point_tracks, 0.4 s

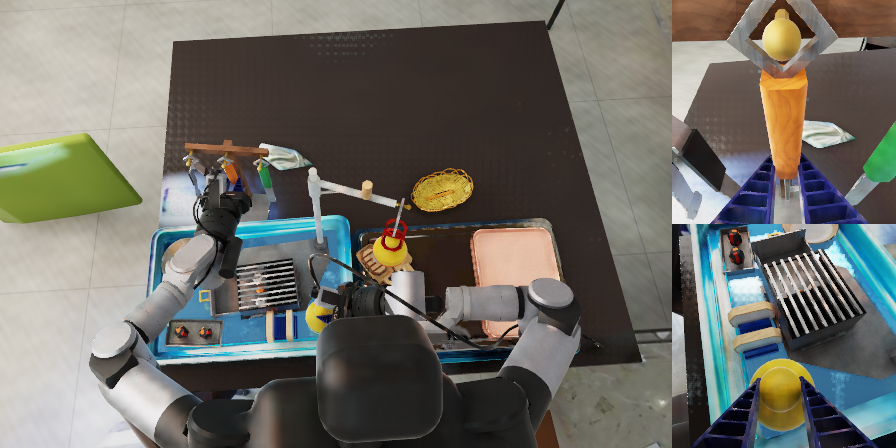R -36 205 1223, -69 15 71, 19 -91 38, 36. L -261 -117 1306, 8 -74 67, 100 7 -5, 20. Camera 1356, -1 -38 -92
0: (357.1, 307.5, 1.138)
1: (318.9, 320.6, 1.213)
2: (323.5, 298.0, 1.234)
10: (223.5, 212.5, 1.226)
11: (242.0, 179.0, 1.305)
12: (226.7, 178.1, 1.307)

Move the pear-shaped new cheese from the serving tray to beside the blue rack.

0: (357.0, 307.6, 1.138)
1: (320.3, 313.3, 1.220)
2: (322.0, 305.3, 1.227)
10: (224.2, 212.3, 1.233)
11: (238.8, 178.8, 1.312)
12: (231.1, 178.3, 1.313)
